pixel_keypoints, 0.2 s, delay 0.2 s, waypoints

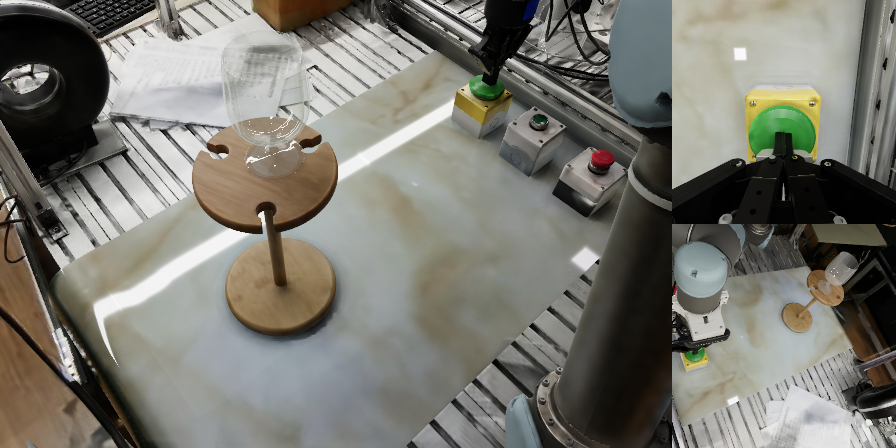R 258 -246 953, -1 60 80, 77 -50 39, 1. Camera 709, 1 -60 -80

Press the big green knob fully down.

R684129433650238431676217448
